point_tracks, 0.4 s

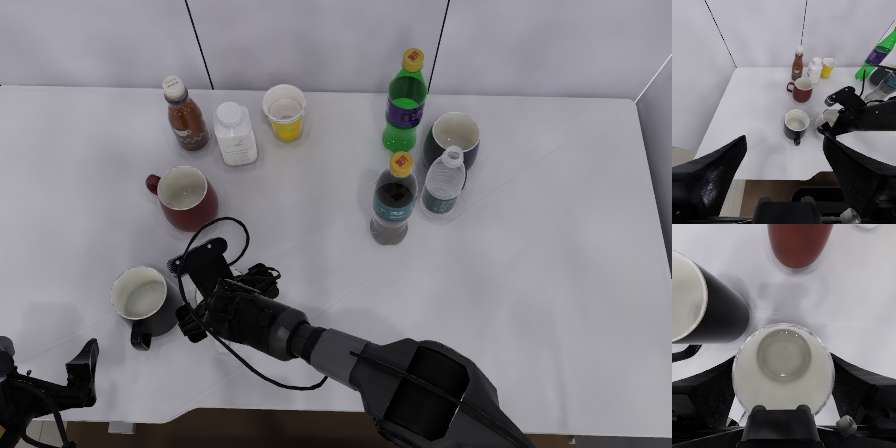R -165 114 921, -21 6 98, 85 -48 21, 90. L -331 144 695, 1 -44 90, 100 1 -1, 99. Camera 947, 0 -40 -92
0: (229.5, 304.7, 0.804)
1: (193.5, 318.1, 0.909)
2: (258.5, 281.3, 0.933)
10: (-10.4, 428.4, 0.587)
11: (96.9, 351.4, 0.694)
12: (-7.2, 349.7, 0.695)

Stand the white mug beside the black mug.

0: (229.3, 305.4, 0.804)
1: (190.3, 320.2, 0.908)
2: (261.1, 280.1, 0.934)
10: (-10.3, 428.5, 0.587)
11: (97.5, 351.6, 0.694)
12: (-7.6, 349.9, 0.695)
